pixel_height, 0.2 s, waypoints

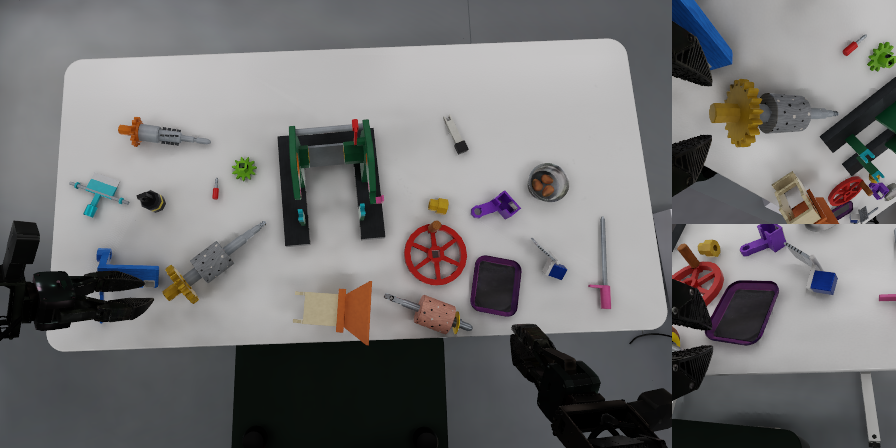R 301 794 -59, -18 84 52, -4 52 -85, 16. L -343 790 11, 72 69 8, 60 -55 -58, 47. Camera 867, -1 99 17, 100 1 0

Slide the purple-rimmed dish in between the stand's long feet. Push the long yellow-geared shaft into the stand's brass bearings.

R512333064500505503499 L145293077500500500499
